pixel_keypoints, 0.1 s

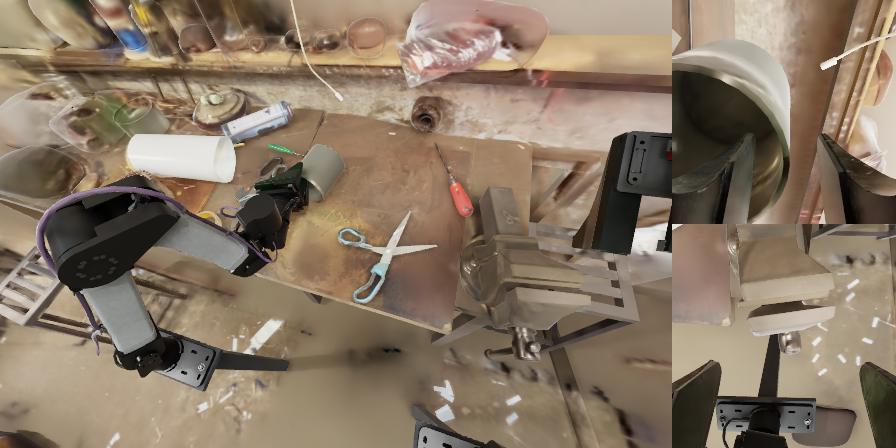R 307 20 274, 24 1 97, 96 17 -24, 87. L -87 -124 650, 6 -84 54, -23 -54 -81, 38. Camera 590, -14 -49 -86

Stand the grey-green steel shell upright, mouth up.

R908547500 L457484501461413505468434496
